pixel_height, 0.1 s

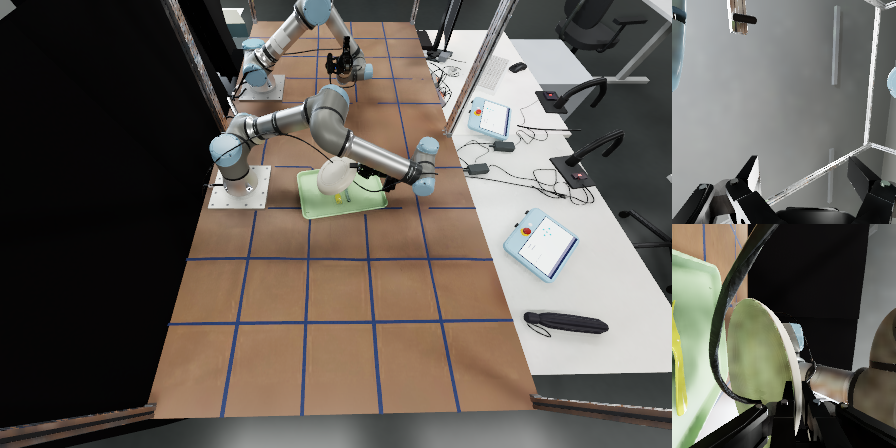R 74 831 753, -100 -8 1, 8 -100 -4, 10. L 60 630 1261, 3 -80 -60, 3 60 -80, 88. Camera 988, 1 87 50, 100 -1 0

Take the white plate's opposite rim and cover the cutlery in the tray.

R353170146496497497490 L348048357500500500499
